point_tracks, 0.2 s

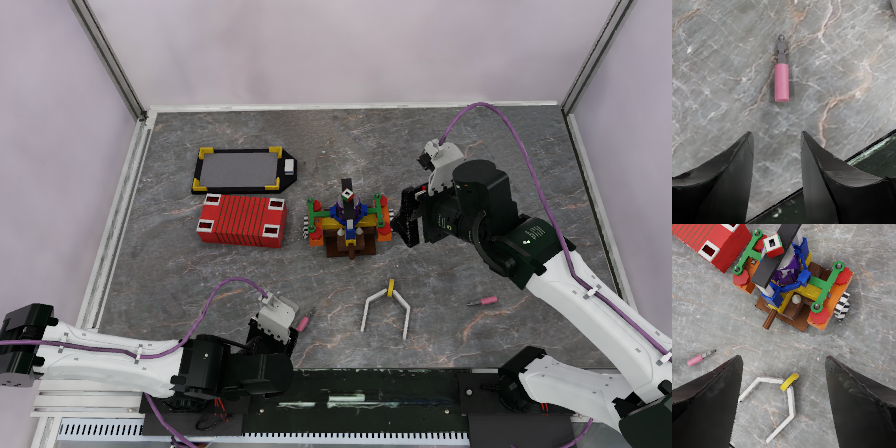R 127 -15 826, -54 -31 78, 82 -37 43, 59. L -100 225 922, 43 -32 85, 86 44 -27, 32. Camera 956, -3 -50 -86
0: (459.3, 238.0, 0.732)
1: (390.8, 223.8, 0.809)
2: (425.0, 207.6, 0.843)
10: (249.3, 374.4, 0.821)
11: (295.9, 345.0, 0.915)
12: (274.2, 331.8, 0.929)

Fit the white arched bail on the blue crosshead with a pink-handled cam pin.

10: (251.2, 373.5, 0.820)
11: (298.5, 344.6, 0.914)
12: (276.5, 331.2, 0.928)
